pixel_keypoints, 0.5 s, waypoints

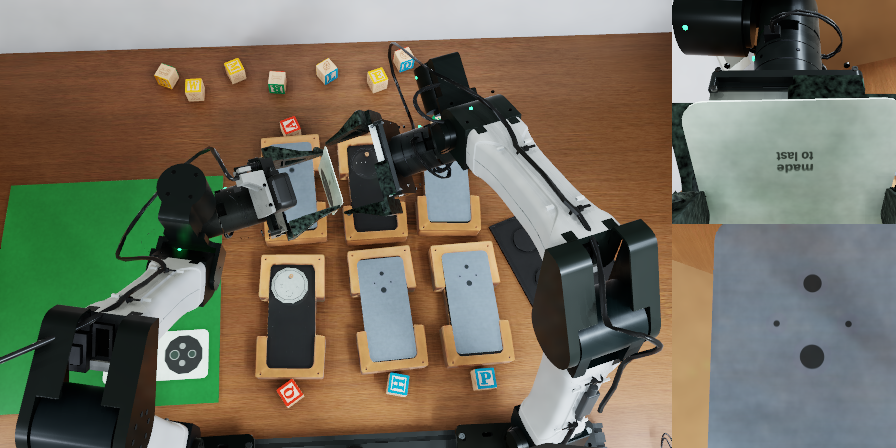R 10 -68 799, -86 26 43, 26 96 -6, 99. L -17 -56 754, 95 -29 12, 30 95 -6, 73. Camera 916, 0 -36 -93

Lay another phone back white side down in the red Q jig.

R579392495488372493513497493 L401476500497481500478395500
